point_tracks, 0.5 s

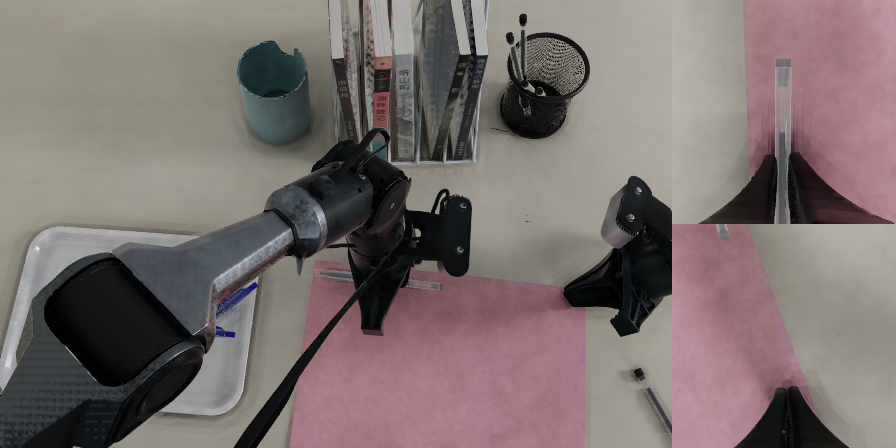R 260 73 878, -67 33 67, 43 -56 71, 0. L 58 59 888, 16 41 90, -13 91 -39, 7. Camera 853, -2 -40 -92
0: (685.8, 258.2, 0.797)
1: (577.1, 298.0, 0.871)
2: (581.2, 286.3, 0.885)
10: (376.3, 233.8, 0.780)
11: (387.9, 289.9, 0.882)
12: (390.6, 266.8, 0.893)

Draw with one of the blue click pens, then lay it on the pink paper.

0: (683.9, 261.3, 0.801)
1: (576.4, 302.1, 0.874)
2: (580.4, 290.6, 0.888)
10: (362.3, 224.6, 0.763)
11: (373.5, 289.7, 0.863)
12: (377.9, 254.2, 0.879)
